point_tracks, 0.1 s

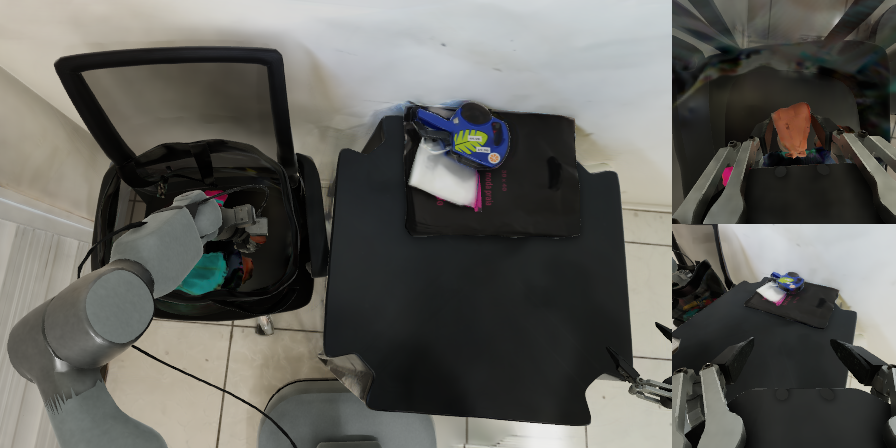R 507 190 679, -35 -61 71, 92 -37 13, 100. L -210 30 1057, 18 15 97, 13 98 -17, 50. Camera 894, 3 -21 -98
0: (701.1, 399.6, 0.594)
1: (601.9, 349.3, 0.672)
2: (659.5, 320.6, 0.687)
10: (238.2, 229.4, 0.940)
11: (258.6, 248.3, 1.051)
12: (256.1, 222.7, 1.063)

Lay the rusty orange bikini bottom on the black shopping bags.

0: (695.6, 397.7, 0.595)
1: (596.6, 348.5, 0.673)
2: (654.2, 318.7, 0.688)
10: (236.4, 228.9, 0.927)
11: (257.7, 247.4, 1.038)
12: (254.8, 222.6, 1.050)
